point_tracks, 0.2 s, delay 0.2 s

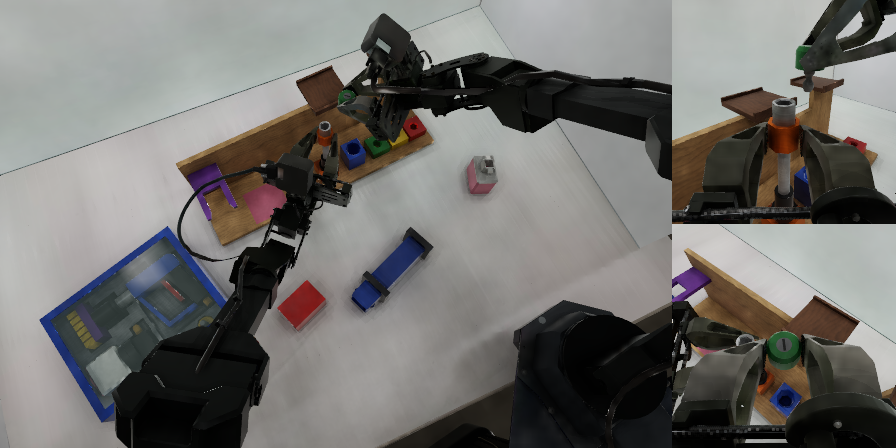R 18 -196 674, -75 -9 65, 38 -87 31, 27. L -19 -145 722, 32 -89 33, 95 30 -12, 27. Camera 763, -1 -35 -94
0: (414.2, 90.3, 0.595)
1: (341.9, 111.1, 0.666)
2: (353.0, 87.5, 0.681)
10: (299.9, 199.9, 0.682)
11: (338.0, 141.5, 0.719)
12: (311.6, 133.8, 0.725)

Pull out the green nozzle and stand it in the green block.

0: (422.2, 100.6, 0.623)
1: (355.8, 114.6, 0.700)
2: (360.2, 105.1, 0.707)
10: (299.9, 199.9, 0.682)
11: (330.5, 139.3, 0.721)
12: (319.2, 136.0, 0.723)
